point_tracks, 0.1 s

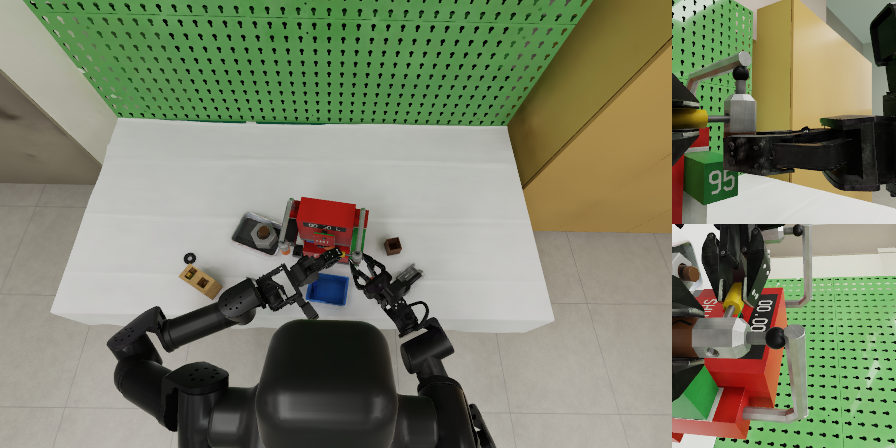R 61 106 1004, -59 -72 37, 81 -54 25, 28. L 2 86 982, 85 -48 22, 0 42 91, 15. Camera 1249, 2 -42 -91
0: (382.9, 292.3, 0.960)
1: (350.3, 264.7, 0.999)
2: (363.1, 255.5, 1.010)
10: (300.3, 275.1, 0.956)
11: (336.8, 255.9, 0.998)
12: (336.8, 251.8, 0.967)

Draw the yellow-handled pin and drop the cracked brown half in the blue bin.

0: (382.9, 292.3, 0.960)
1: (354.0, 262.0, 1.002)
2: (359.4, 258.2, 1.007)
10: (297.6, 274.6, 0.957)
11: (334.2, 254.5, 0.992)
12: (334.1, 252.1, 0.974)
